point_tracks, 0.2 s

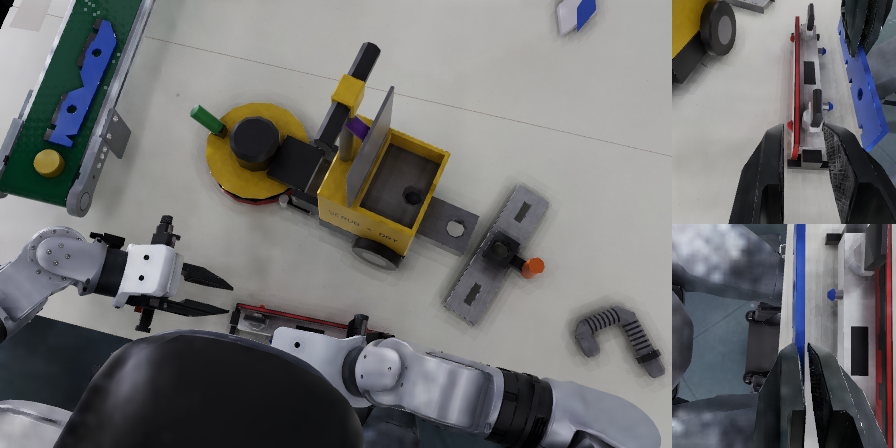R -35 159 686, -56 15 82, 18 -94 30, 5. L -125 83 687, 87 28 41, -16 94 -30, 21. Camera 761, 0 -28 -96
0: (370.5, 374.2, 0.588)
1: (302.0, 380.5, 0.682)
2: (306.4, 357.7, 0.689)
10: (110.3, 272.6, 0.638)
11: (217.7, 317.6, 0.681)
12: (225.7, 281.3, 0.693)

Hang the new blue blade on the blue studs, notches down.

0: (372.3, 369.5, 0.589)
1: (305.1, 371.6, 0.685)
2: (309.0, 353.3, 0.691)
10: (107.8, 267.4, 0.635)
11: (216.4, 310.5, 0.680)
12: (223.6, 275.7, 0.691)
